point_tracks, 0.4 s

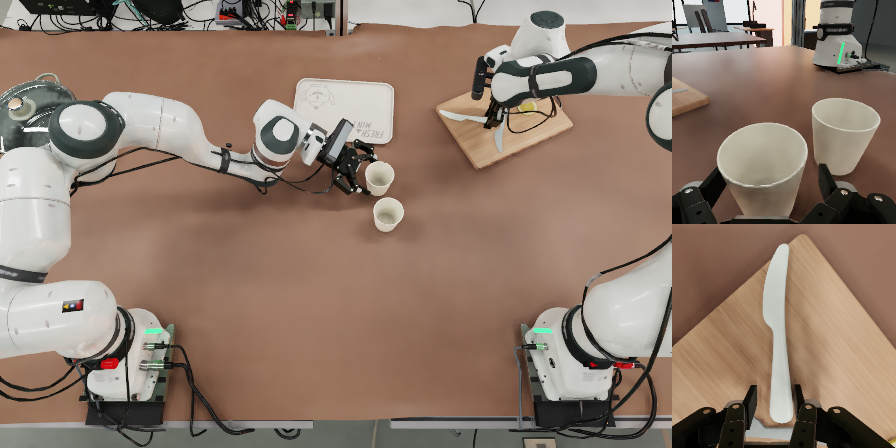R 451 -307 1181, -1 37 93, 24 -90 36, 40. L 110 -119 1092, 85 49 20, -42 85 -32, 89. Camera 1037, -1 -35 -94
0: (505.3, 92.3, 1.069)
1: (487.8, 128.1, 1.170)
2: (489.9, 111.8, 1.191)
10: (339.2, 157.4, 1.069)
11: (368.7, 197.0, 1.075)
12: (384.0, 164.5, 1.110)

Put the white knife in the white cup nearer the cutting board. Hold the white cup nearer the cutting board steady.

0: (503.5, 93.0, 1.076)
1: (487.7, 122.5, 1.185)
2: (488.4, 116.9, 1.192)
10: (340.5, 156.3, 1.075)
11: (372.5, 189.3, 1.089)
12: (381.9, 169.7, 1.110)
